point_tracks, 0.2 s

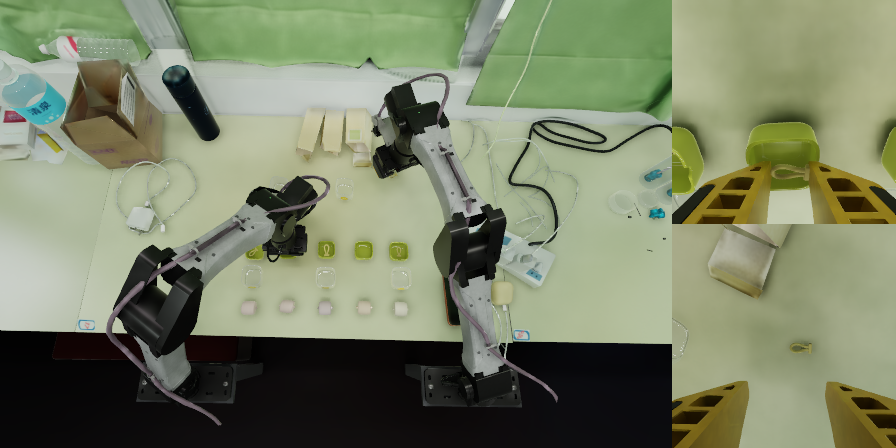R 141 -144 920, -7 19 98, 90 -40 15, 47. L -113 58 899, 2 33 94, 100 1 -2, 22. Camera 903, -1 -32 -95
0: (405.7, 146.5, 0.803)
1: (381.1, 171.0, 0.915)
2: (405.2, 160.6, 0.925)
10: (281.4, 232.5, 0.786)
11: (297.8, 248.0, 0.898)
12: (280.4, 247.9, 0.899)

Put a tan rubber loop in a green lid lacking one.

0: (407.4, 148.0, 0.814)
1: (384.6, 172.1, 0.927)
2: (408.6, 162.4, 0.935)
10: (281.4, 232.4, 0.786)
11: (295.5, 248.0, 0.898)
12: (282.6, 247.8, 0.899)
